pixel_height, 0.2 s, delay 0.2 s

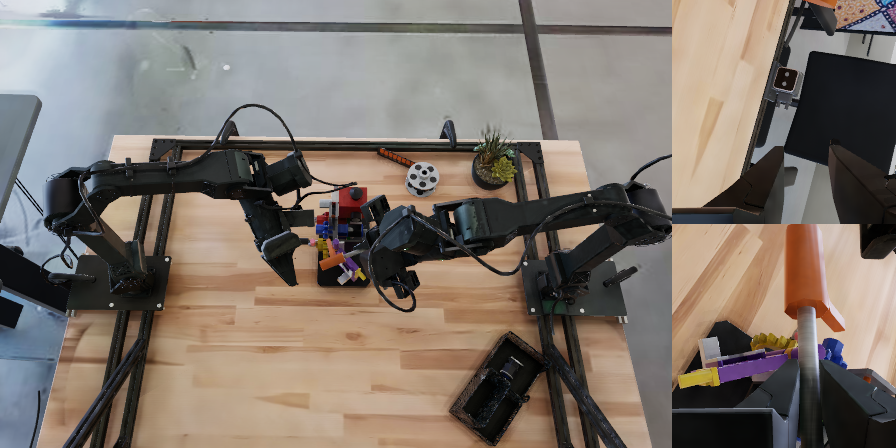R 44 798 304, -66 72 20, -38 -55 74, 8. L -83 811 252, 39 49 -78, 25 -87 -43, 17. Camera 1030, 0 91 41, 100 0 0

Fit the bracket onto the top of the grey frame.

R366241238469520506492 L291280219500500500500
